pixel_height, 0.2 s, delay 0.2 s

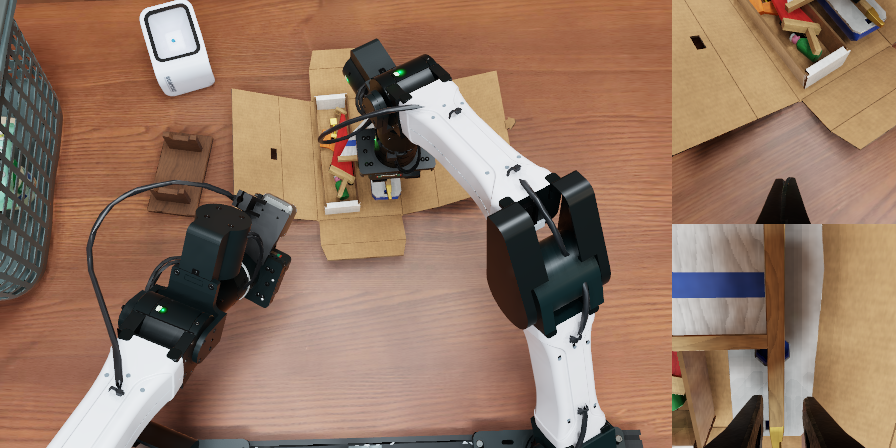R 78 848 373, 1 100 5, 100 -2 8, 19. L -88 780 240, 32 74 59, 88 0 -48, 0. Camera 901, 0 95 32, 100 0 0

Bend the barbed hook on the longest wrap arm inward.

R439136131504500502501 L270244121
